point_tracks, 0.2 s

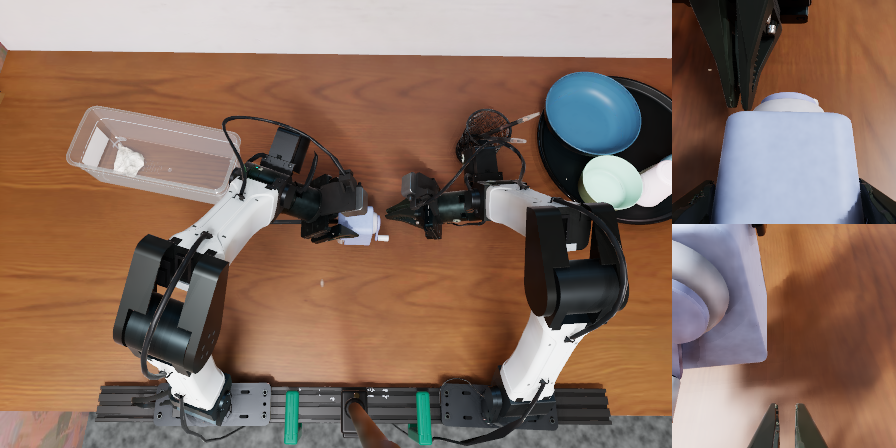R 112 -19 904, -89 9 44, 11 -90 41, 6. L 28 -8 842, 75 25 61, -3 94 -35, 57. Camera 895, 1 -33 -94
0: (454.5, 207.8, 0.851)
1: (392.5, 220.3, 0.899)
2: (393.3, 208.5, 0.909)
10: (299.1, 201.3, 0.768)
11: (351.3, 239.7, 0.829)
12: (351.9, 200.4, 0.856)

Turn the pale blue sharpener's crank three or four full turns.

0: (456.3, 199.5, 0.837)
1: (392.4, 210.5, 0.882)
2: (393.2, 198.4, 0.891)
10: (299.1, 201.3, 0.768)
11: (351.4, 229.1, 0.836)
12: (351.7, 210.6, 0.848)
